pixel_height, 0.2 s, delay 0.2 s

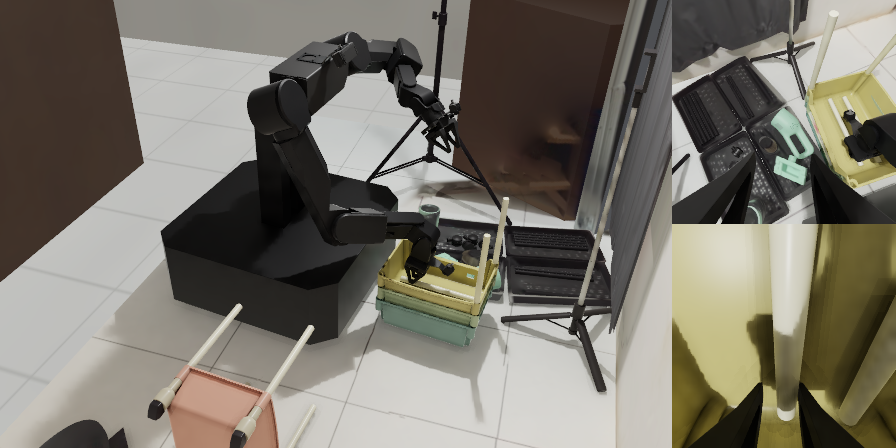R 241 1290 1590, -18 98 10, -43 1 -90, 27. L 356 937 1788, 53 67 -52, -70 0 -71, 44. Base. Camera 1403, 0 56 83, 100 0 0

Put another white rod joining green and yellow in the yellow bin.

R414268145501500501501 L452147466500500500501 B500500500
